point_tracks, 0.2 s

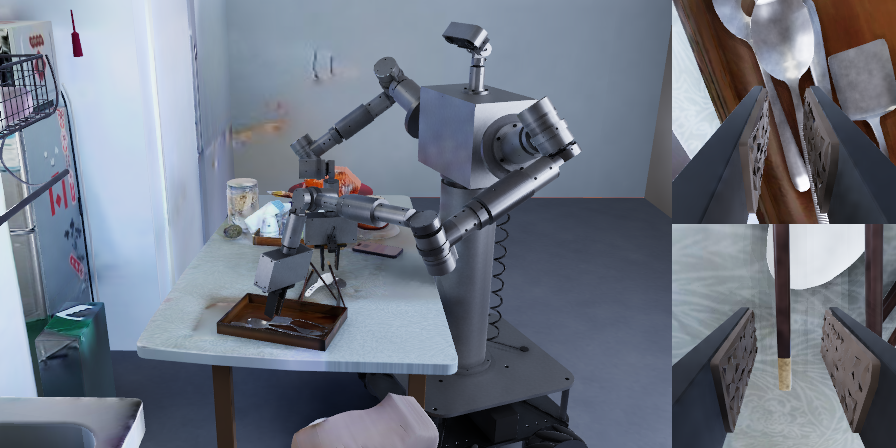R -19 119 2042, -2 91 42, -99 5 -16, 32. L -154 211 1714, -25 91 34, 57 -15 81, 16. Camera 847, 0 -94 -34
0: (330.3, 227.5, 1.991)
1: (338.4, 264.3, 2.046)
2: (320.6, 265.4, 2.037)
10: (284.1, 266.9, 1.673)
11: (277.8, 308.6, 1.729)
12: (268.2, 312.3, 1.699)

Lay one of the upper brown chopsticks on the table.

0: (330.3, 229.4, 1.992)
1: (336.6, 266.2, 2.047)
2: (322.5, 267.1, 2.040)
10: (284.1, 266.9, 1.673)
11: (277.8, 308.7, 1.729)
12: (268.3, 312.3, 1.699)
